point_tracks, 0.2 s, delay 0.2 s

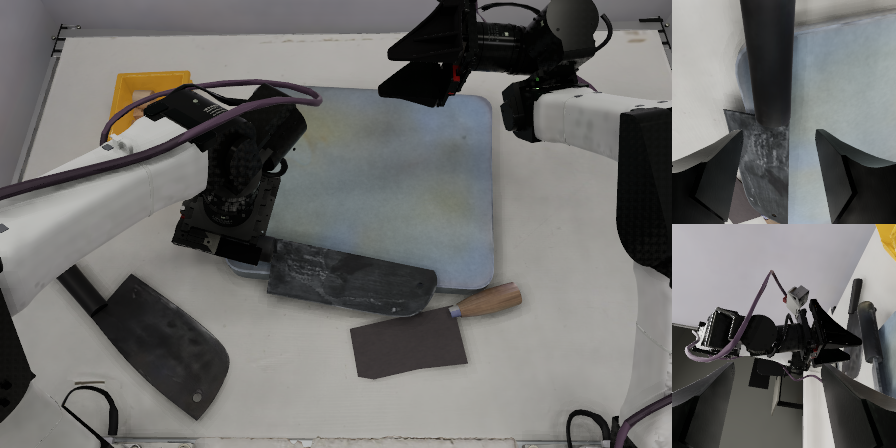R 70 -182 621, -100 -4 -6, -7 29 96, 71. L -108 10 697, -21 26 94, 22 -93 31, 63. Camera 736, -3 -43 -90
0: (494.7, 76.0, 0.628)
1: (402.5, 46.9, 0.578)
2: (389.0, 90.8, 0.665)
10: (261.2, 204.7, 0.584)
11: (262.5, 202.9, 0.710)
12: (246.0, 261.5, 0.684)

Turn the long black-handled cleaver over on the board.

0: (494.8, 76.0, 0.628)
1: (402.6, 46.7, 0.577)
2: (389.0, 91.1, 0.665)
10: (259.2, 218.0, 0.612)
11: (263.8, 214.5, 0.739)
12: (247.3, 271.3, 0.713)
